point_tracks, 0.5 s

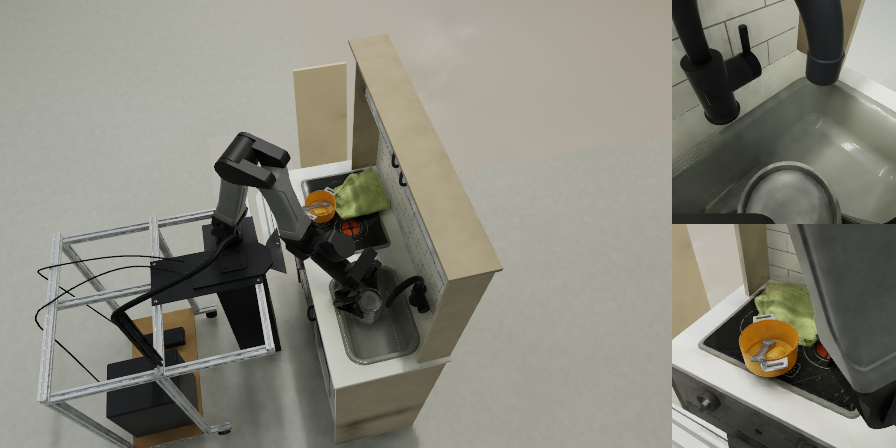R 77 199 1258, 72 66 19, -51 70 -50, 74. Camera 1135, 0 -57 -82
0: (332.1, 272.5, 1.236)
1: (375.6, 289.0, 1.281)
2: (357.6, 318.0, 1.235)

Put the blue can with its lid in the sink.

0: (321.6, 260.5, 1.211)
1: (365.4, 278.0, 1.261)
2: (347.0, 307.0, 1.214)
